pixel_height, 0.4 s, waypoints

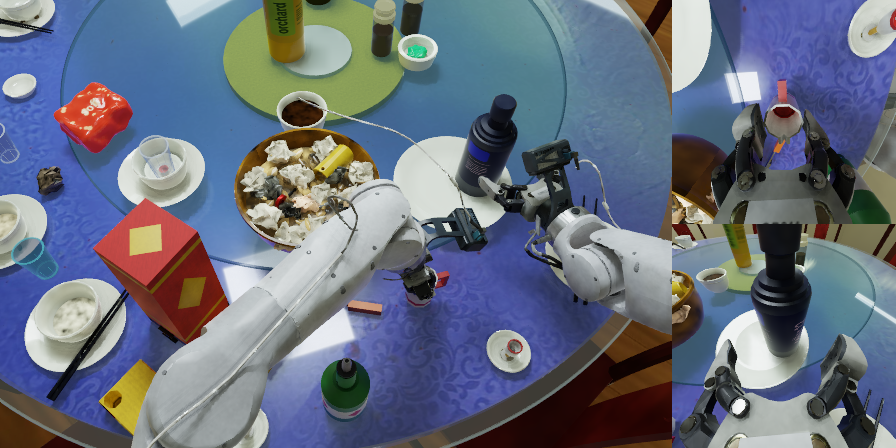R 303 747 570, -37 21 90, 92 0 38, 115. L 148 816 386, 36 93 10, 28 0 -96, 52. Camera 900, 0 85 52, 100 0 0

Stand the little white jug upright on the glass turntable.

R509168153500500500501 L423282074501499501460
